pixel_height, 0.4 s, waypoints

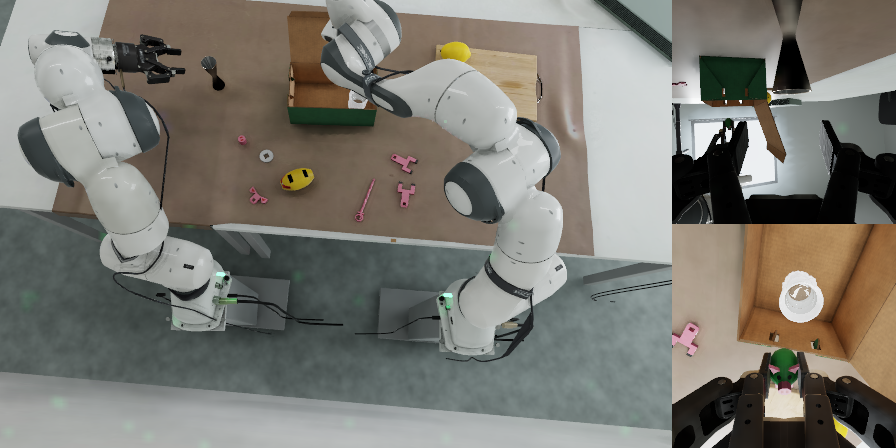R 102 1017 692, 24 97 3, -19 2 98, 26. L -432 1024 753, 86 44 25, -25 -4 97, 60. Camera 1182, 1 97 26, 100 -1 0

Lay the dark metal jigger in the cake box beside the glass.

R358081133505503482474 L192072095502496485501
